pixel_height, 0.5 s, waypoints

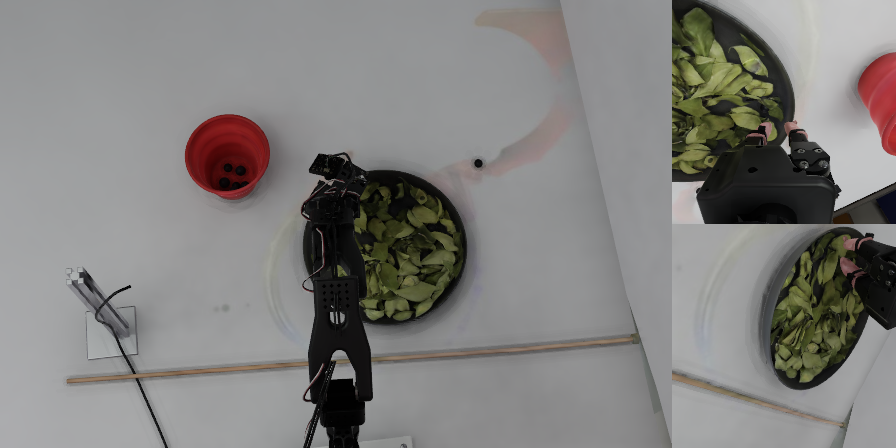R -14 1296 491, -2 93 36, -85 -21 49, 14. Camera 1358, 0 94 34, 100 0 0

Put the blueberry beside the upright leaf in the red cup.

R336216023499504499499
